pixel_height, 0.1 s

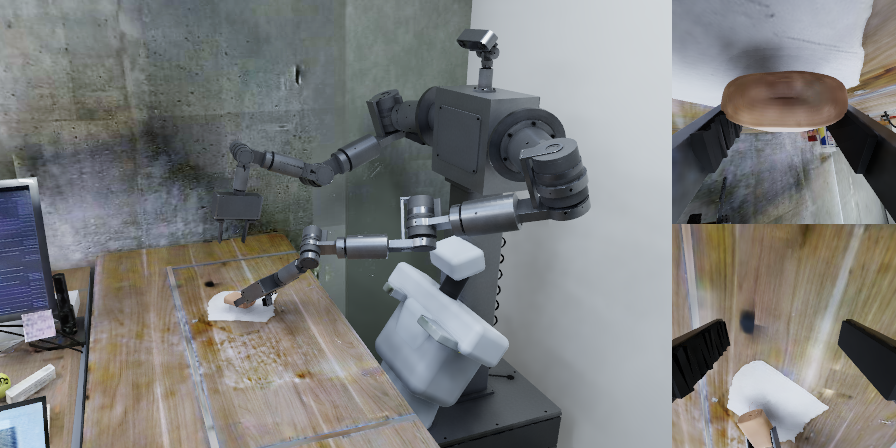R -363 754 1914, -20 98 -3, 85 19 49, 80. L -282 847 1639, -70 61 38, -54 -9 -84, 56. Camera 893, 0 34 94, 100 0 0

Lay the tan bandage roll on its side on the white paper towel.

R232239139500500500501 L249296044508497496489
